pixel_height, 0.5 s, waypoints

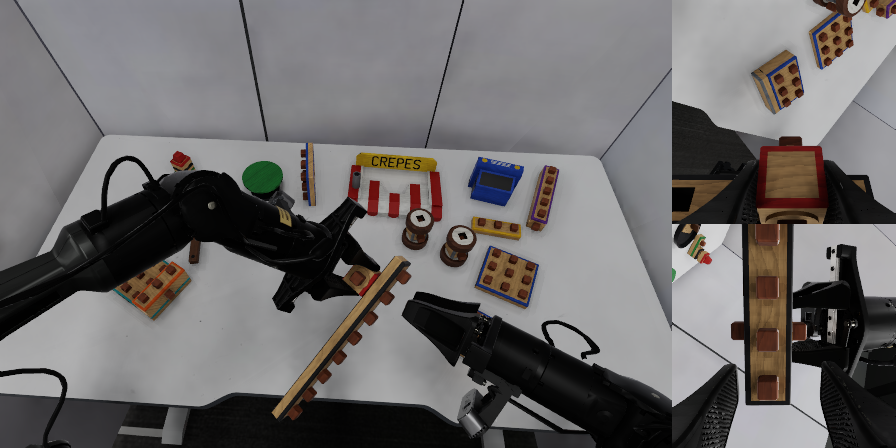R 94 427 175, -84 7 54, -38 -78 -49, 43. L 28 436 222, 69 73 6, 59 -60 55, 31. Camera 695, 0 83 56, 100 0 0

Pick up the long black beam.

R382296252497500499499 L359274259500500500469
